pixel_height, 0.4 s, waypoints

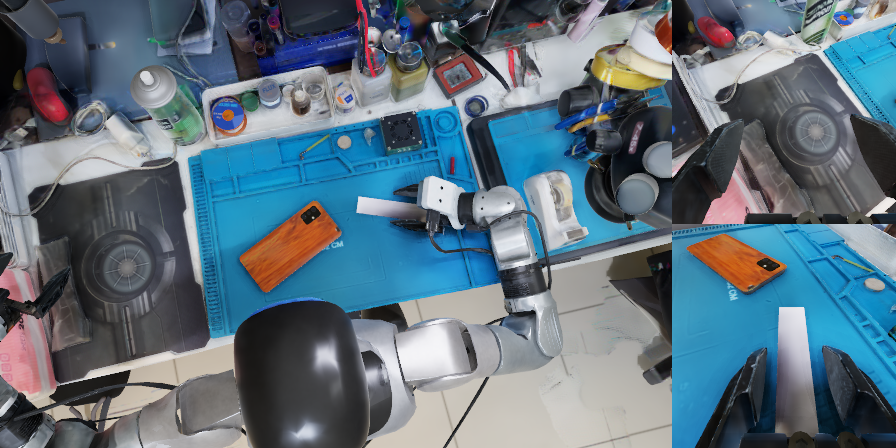R 97 831 194, -87 48 12, 14 1 99, 43. L -415 700 82, 24 60 76, 96 -5 -26, 82. Camera 850, -1 98 20, 100 1 0

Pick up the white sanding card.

R399208015500499501493 L035266151
